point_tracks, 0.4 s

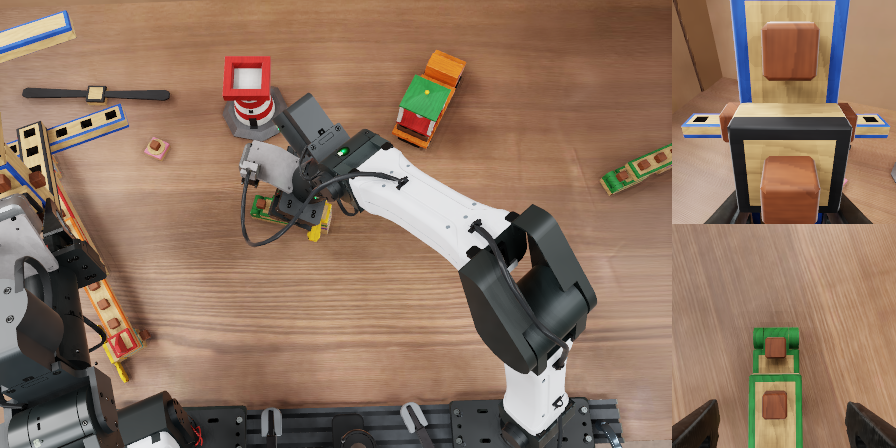R -81 -41 860, -49 16 86, 24 -92 30, 61. L -324 -9 612, -38 -77 52, 92 -36 13, 31. Camera 885, 1 -31 -95
0: (319.2, 179.0, 0.757)
1: (275.4, 221.2, 0.848)
2: (289.4, 172.9, 0.872)
10: (49.0, 309.6, 0.549)
11: (59.5, 207.2, 0.615)
12: (12.7, 224.3, 0.608)

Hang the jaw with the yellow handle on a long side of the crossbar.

0: (316.4, 185.5, 0.775)
1: (273.7, 227.1, 0.865)
2: (287.3, 178.9, 0.891)
10: (48.9, 309.3, 0.550)
11: (45.2, 212.3, 0.614)
12: (26.9, 219.1, 0.611)
